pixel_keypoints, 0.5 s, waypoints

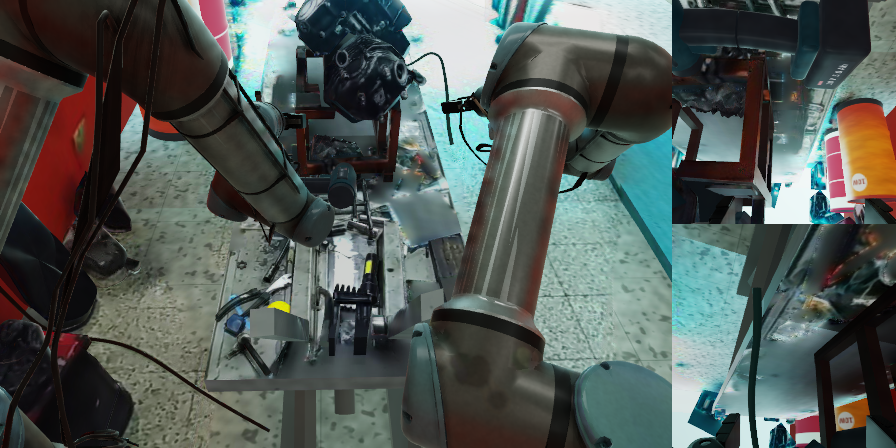R 311 -309 1255, -32 -19 93, -93 26 -27, 87. L -139 -221 1050, -4 -24 97, -100 3 -3, 87. Camera 842, 0 -73 -69

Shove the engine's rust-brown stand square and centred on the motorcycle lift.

done
